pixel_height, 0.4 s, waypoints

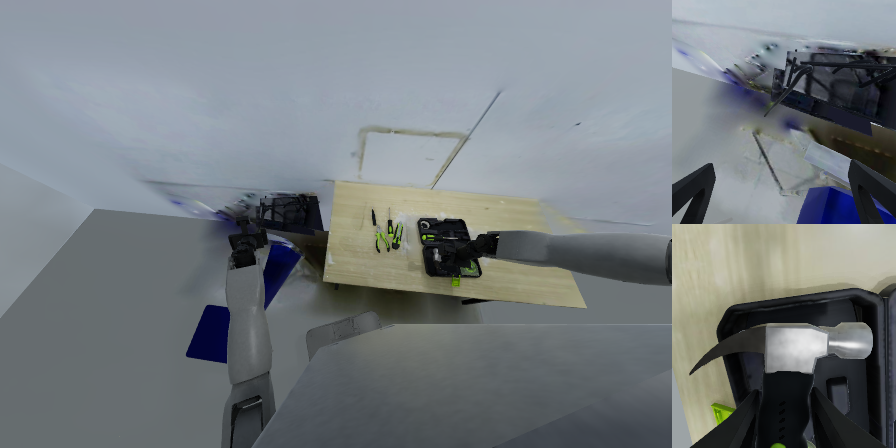R 498 818 252, -19 98 4, 20 0 98, 35. L -361 724 337, -31 63 71, 95 16 27, 89. Base. Head -15 62. Camera 911, 0 88 47, 100 0 0

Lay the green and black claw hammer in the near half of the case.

R445262078499498501465 L251234187500500500499 B500500498
